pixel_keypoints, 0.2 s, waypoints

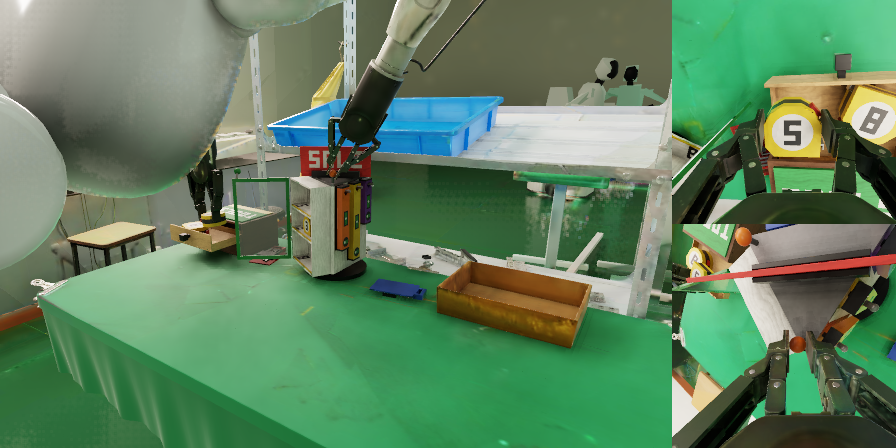R -4 -113 983, -42 74 53, 88 47 5, 16. L -312 -19 1131, 7 99 15, -76 -4 65, 53. Camera 422, 0 -96 -28

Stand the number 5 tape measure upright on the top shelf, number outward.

R523350501493417501504426500 L363406491365480481381477492
